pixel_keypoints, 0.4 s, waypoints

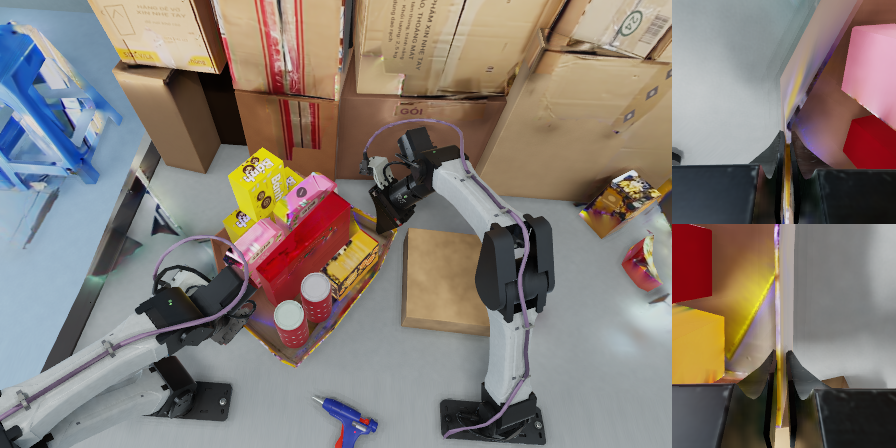R 102 6 947, -60 39 70, 52 -48 71, 6. L -194 194 833, -4 9 100, 63 -77 9, 3. Camera 901, 3 -51 -86

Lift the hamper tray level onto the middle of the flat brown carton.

R595444422550484431554478427 L385632401405615416398626416
